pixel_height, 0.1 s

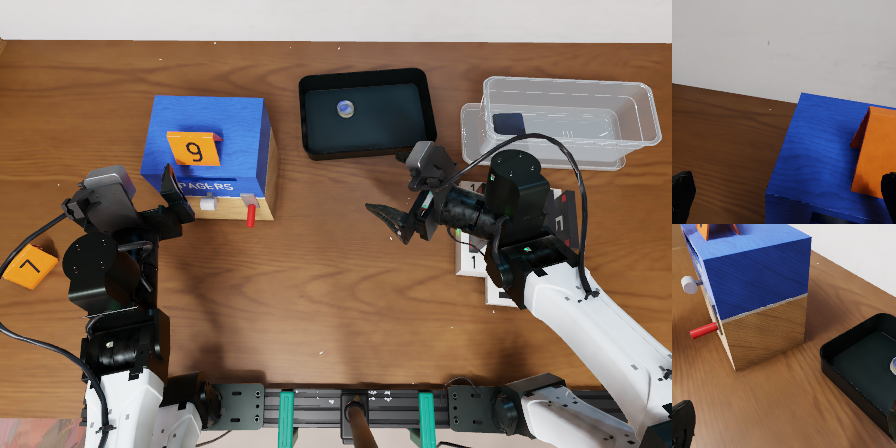R 78 581 261, -82 31 48, 50 0 86, 91. L -278 545 252, -18 18 97, 98 -6 19, 90. Camera 786, 0 95 32, 100 0 0

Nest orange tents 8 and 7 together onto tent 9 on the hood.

R388184205500500500501 L109185251495488494501
